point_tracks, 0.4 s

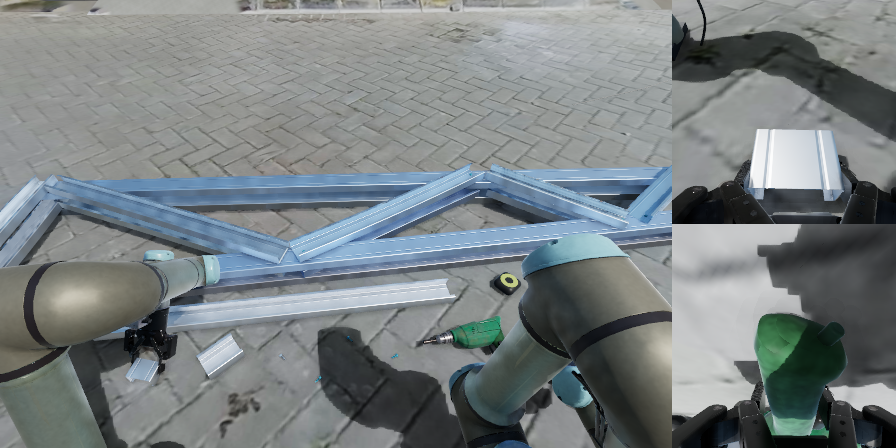R 491 368 987, -37 8 93, -83 42 -37, 50. L -518 397 975, -11 99 1, -98 -11 13, 75. Camera 985, -1 -71 -71
0: (552.5, 368.9, 0.876)
1: (520.4, 349.2, 1.000)
2: (504.0, 363.2, 0.974)
10: (152.6, 325.0, 0.974)
11: (132.2, 365.2, 0.982)
12: (163.7, 371.0, 0.969)

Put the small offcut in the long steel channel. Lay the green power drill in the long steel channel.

0: (552.5, 368.3, 0.876)
1: (514.9, 353.4, 0.991)
2: (509.6, 357.9, 0.983)
10: (152.6, 325.0, 0.974)
11: (138.9, 366.5, 0.979)
12: (157.0, 369.8, 0.972)
